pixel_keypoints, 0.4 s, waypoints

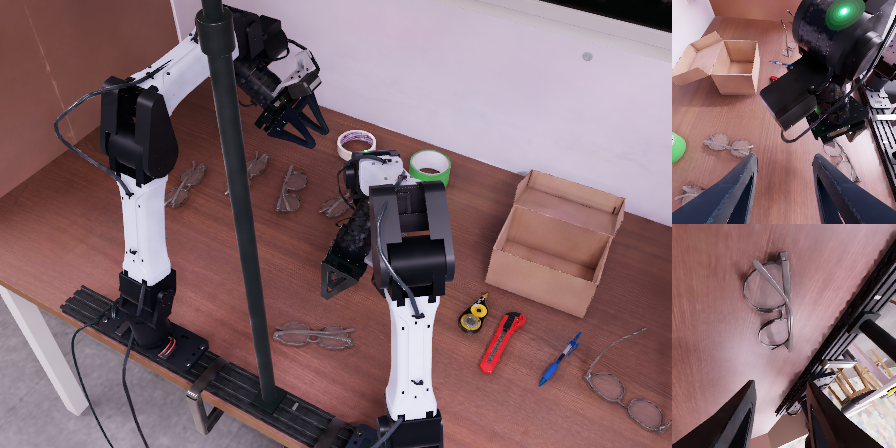R -11 109 1159, -44 78 44, -18 41 -90, 37. L -34 -150 1131, 74 67 9, -47 61 -64, 40. Camera 1021, 0 -70 -72

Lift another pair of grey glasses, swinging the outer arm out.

R509530507485602504480625508 L428293499472380494489353501
